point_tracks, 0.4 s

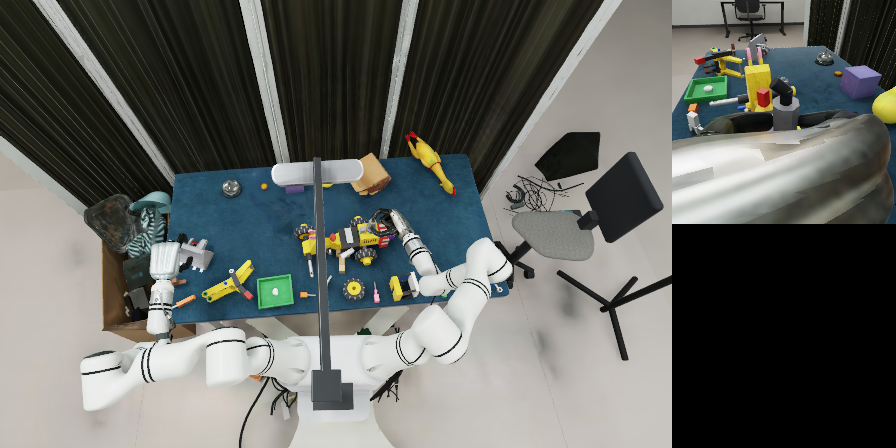R 123 2 1342, -97 0 25, 11 -89 44, 21, tips -5 92 119, -20 113 147, -18 82 83, -33 77 73, -53 77 67. L -452 79 1213, 31 -20 93, -17 -97 -15, 43, tips -4 87 143, 13 125 161, 19 77 104, 39 77 99, 54 76 80. Camera 1356, 0 -45 -89
0: (408.2, 224.6, 1.312)
1: (371.8, 230.0, 1.333)
2: (372.7, 219.2, 1.351)
3: (-0.005, 0.092, 0.119)
4: (-0.020, 0.113, 0.147)
5: (-0.018, 0.082, 0.083)
6: (-0.033, 0.077, 0.073)
7: (-0.053, 0.077, 0.067)
10: (159.7, 261.0, 1.101)
11: (185.7, 239.8, 1.208)
12: (190.4, 259.9, 1.218)
13: (-0.004, 0.087, 0.143)
14: (0.013, 0.125, 0.161)
15: (0.019, 0.077, 0.104)
16: (0.039, 0.077, 0.099)
17: (0.054, 0.076, 0.080)

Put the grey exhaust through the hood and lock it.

0: (408.1, 225.2, 1.316)
1: (372.0, 227.8, 1.342)
2: (372.5, 222.6, 1.351)
4: (-0.020, 0.112, 0.147)
10: (159.7, 261.0, 1.101)
11: (185.5, 238.9, 1.208)
12: (190.6, 260.8, 1.218)
